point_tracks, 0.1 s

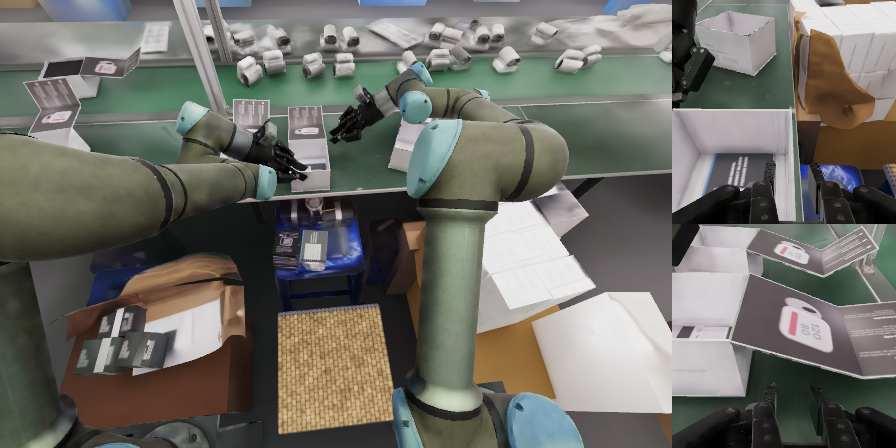R -4 -285 975, -78 39 49, -11 -85 51, 30. L -96 -144 847, 74 28 61, 11 85 -51, 29. Camera 737, 4 -52 -86
0: (365.5, 115.3, 0.917)
1: (335.5, 141.5, 0.962)
2: (333.9, 130.7, 0.988)
10: (264.0, 155.1, 0.773)
11: (302.3, 179.6, 0.834)
12: (301.4, 166.2, 0.859)

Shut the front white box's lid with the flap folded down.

0: (365.6, 115.3, 0.917)
1: (335.5, 141.5, 0.962)
2: (333.9, 130.7, 0.988)
10: (264.0, 155.1, 0.773)
11: (302.3, 179.3, 0.835)
12: (301.5, 166.5, 0.859)
